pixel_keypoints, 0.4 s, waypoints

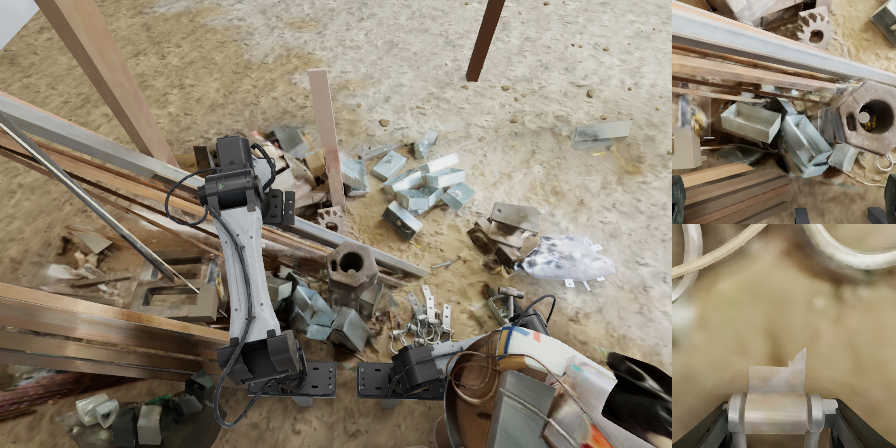R 365 493 1202, -3 38 92, 95 -27 14, 48. L -151 -27 778, 4 8 100, 100 1 -4, 98. Camera 1298, -2 -55 -83

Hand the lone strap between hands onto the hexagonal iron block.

R628724462616740456623737451
